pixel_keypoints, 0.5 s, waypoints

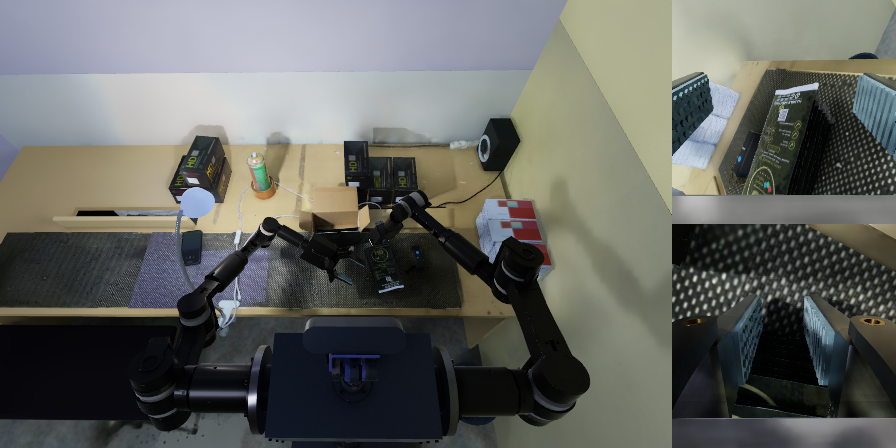R 171 73 1455, -8 32 95, 91 -37 20, 27. L 78 173 1260, 87 49 8, -48 76 44, 82. Camera 1300, -2 -53 -85

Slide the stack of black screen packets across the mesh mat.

R548519493537539491550532491 L495561501519605485534564502
